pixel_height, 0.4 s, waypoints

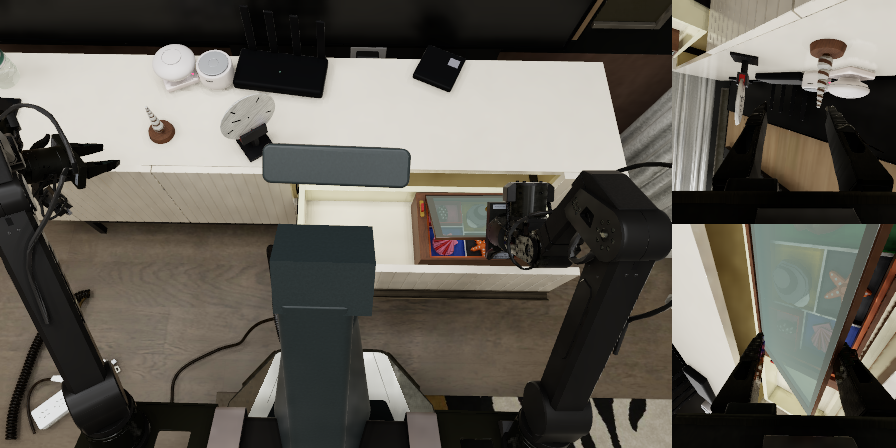R 310 891 338, 0 87 49, 1 49 -87, 57. L -434 807 449, 62 59 51, -70 13 71, 49. Camera 1069, 1 93 36, 100 -1 0

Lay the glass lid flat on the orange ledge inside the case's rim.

R483239137474501499503 L108155262500500500501
